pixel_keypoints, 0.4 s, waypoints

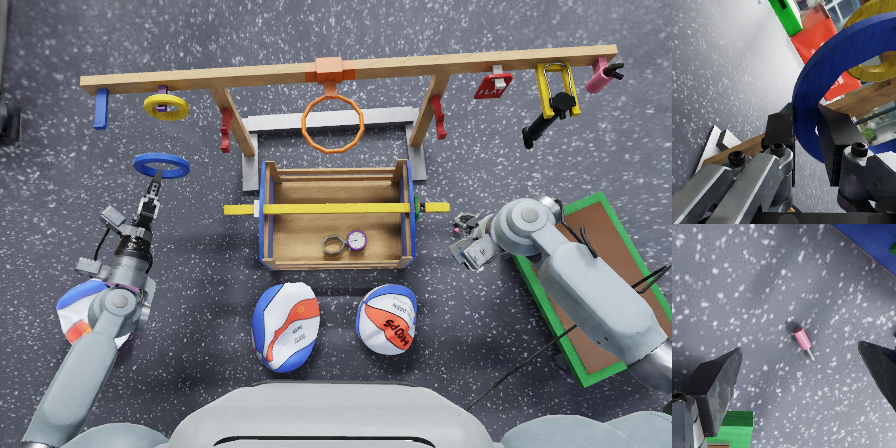R 302 37 1054, -4 10 99, -59 -81 5, 77. L -380 -103 967, 14 -93 35, 50 -24 -83, 15. Camera 1213, -1 -24 -97

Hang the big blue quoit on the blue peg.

R658488486632538477616474483 L256482465277400473276405461
